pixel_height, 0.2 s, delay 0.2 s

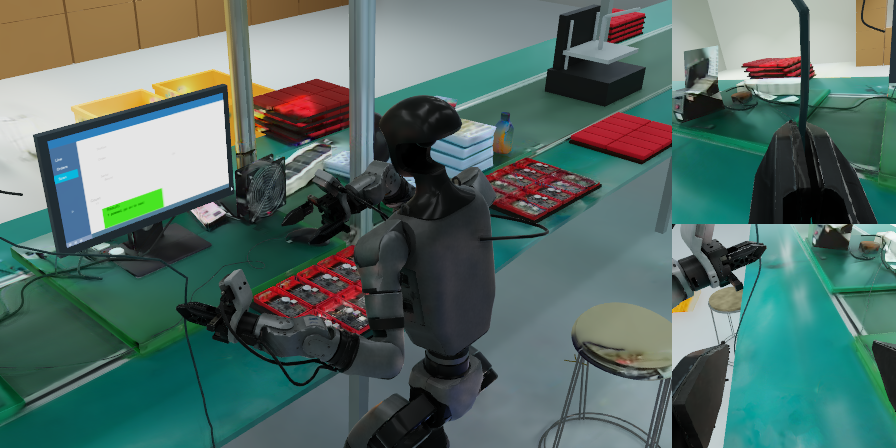R -69 693 1285, -76 21 -61, -63 0 78, 80. L -254 725 1070, -95 -13 28, 26 14 96, 3. Camera 958, 0 47 88, 100 0 0

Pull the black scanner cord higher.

R295233267500497501500 L187292258501507507497
